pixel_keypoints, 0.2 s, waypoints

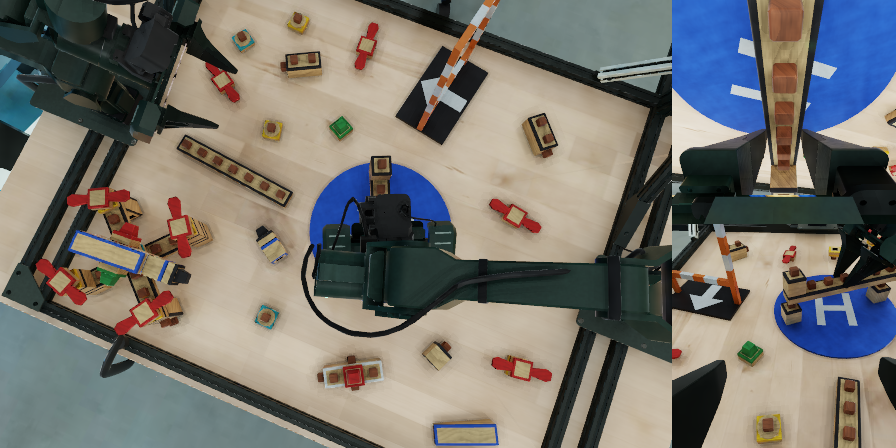R -161 -177 605, 85 31 43, -27 95 -15, 80. L 74 6 694, -1 -36 93, -100 3 0, 31. Camera 766, -1 -15 -99

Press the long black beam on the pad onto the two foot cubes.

R293248500395261500373359500 L557555503534505502559503502
